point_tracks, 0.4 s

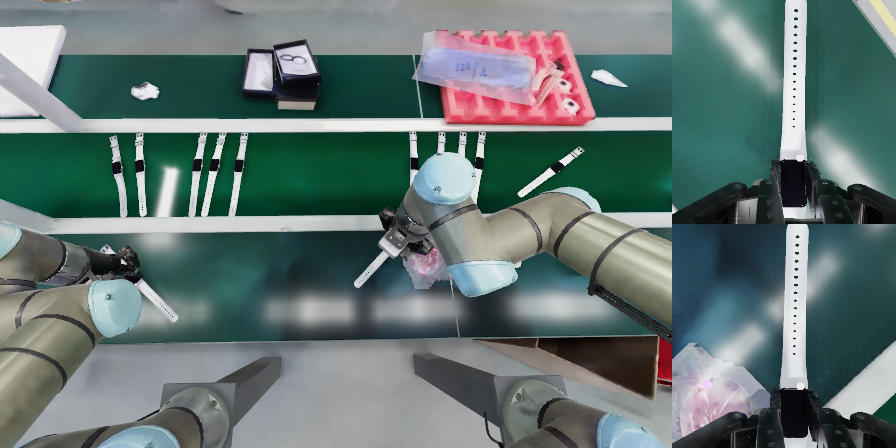R 149 39 672, -2 33 95, -73 -65 21, 23. L -484 128 658, -1 33 95, -63 73 -26, 23. Camera 712, 1 -32 -95
0: (411.3, 224.1, 0.559)
1: (404.7, 246.1, 0.668)
2: (390.9, 234.4, 0.677)
10: (90.1, 269.3, 0.545)
11: (124.3, 285.2, 0.653)
12: (139.2, 271.1, 0.664)

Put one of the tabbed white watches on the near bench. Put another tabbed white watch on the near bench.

0: (364.4, 259.4, 0.544)
1: (361.6, 273.1, 0.655)
2: (355.8, 266.8, 0.659)
10: (97.8, 273.0, 0.563)
11: (133.7, 284.3, 0.674)
12: (140.5, 277.9, 0.679)
